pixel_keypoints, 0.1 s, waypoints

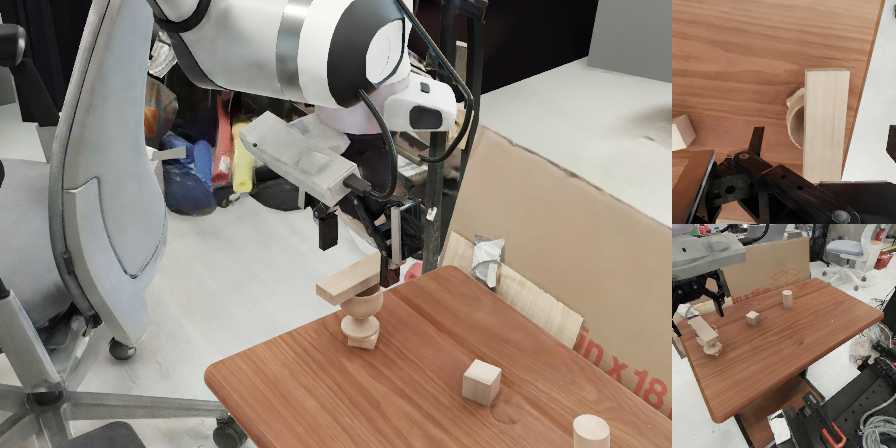R 23 44 945, -1 86 52, -67 -39 63, 88. Camera 637, 0 -85 -53

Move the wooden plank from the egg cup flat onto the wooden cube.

R522423502557607505486541504
